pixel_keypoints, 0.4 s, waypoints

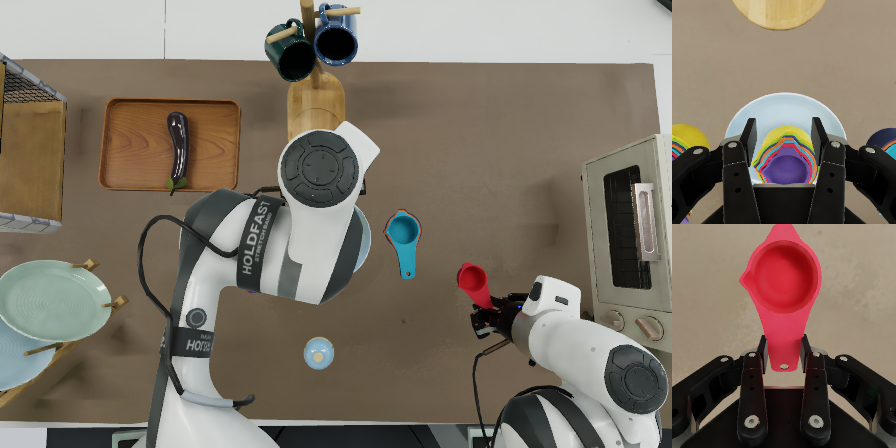R 315 172 717, -6 -1 100, 90 -43 5, 35. L -23 -57 641, -3 -2 100, 100 -8 2, 50. Camera 753, 0 -11 -99

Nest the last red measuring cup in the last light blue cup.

R692647410650624427659618424 L487447500504453500470457500
